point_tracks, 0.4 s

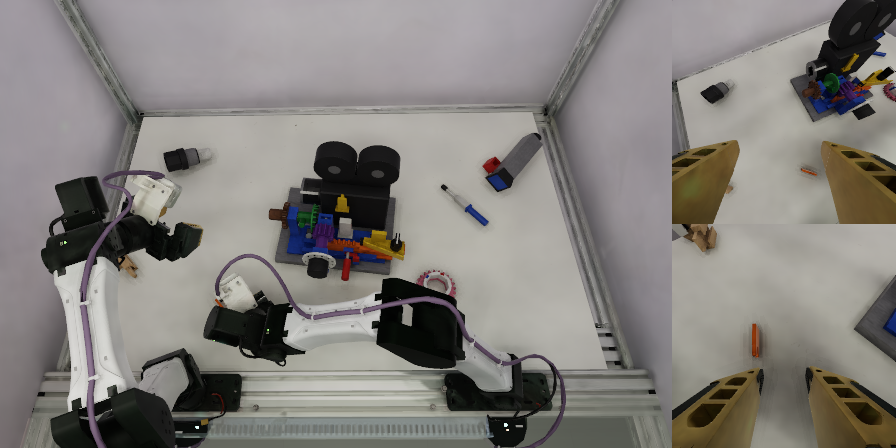R -192 176 959, -37 -15 92, 80 -55 24, 41. L -291 -7 842, 40 -22 89, 85 45 -27, 80. Camera 966, -2 -49 -87
0: (257.0, 328.5, 0.849)
1: (232.4, 316.4, 0.952)
2: (256.9, 299.4, 0.966)
10: (125.3, 235.9, 0.735)
11: (198.9, 232.5, 0.828)
12: (157.6, 208.1, 0.855)

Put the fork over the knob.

0: (247.2, 336.4, 0.838)
1: (218.7, 327.0, 0.935)
2: (242.6, 308.4, 0.954)
10: (125.3, 235.9, 0.735)
11: (198.8, 232.5, 0.828)
12: (157.6, 208.1, 0.855)
